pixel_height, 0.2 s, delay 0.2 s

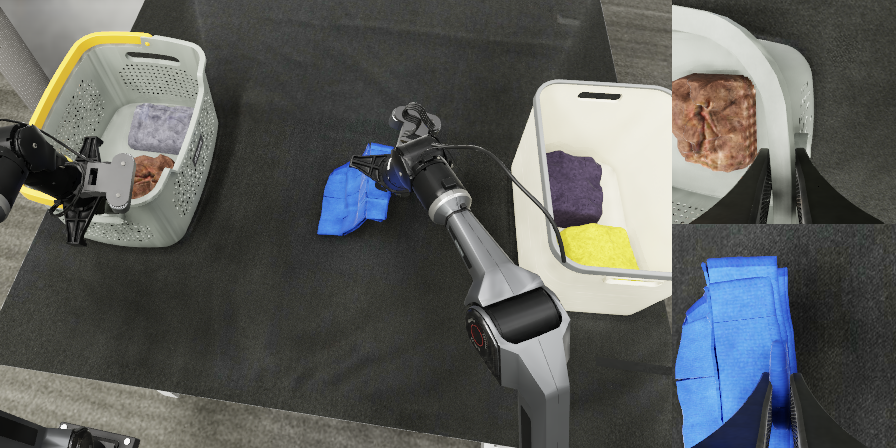R 98 816 519, -8 90 44, 96 18 -20, 9. L -355 744 424, 15 96 22, -5 23 -97, 11. Camera 922, 0 89 46, 100 0 0

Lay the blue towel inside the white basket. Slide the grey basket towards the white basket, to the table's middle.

R392169149506511507491 L113203182500501500489
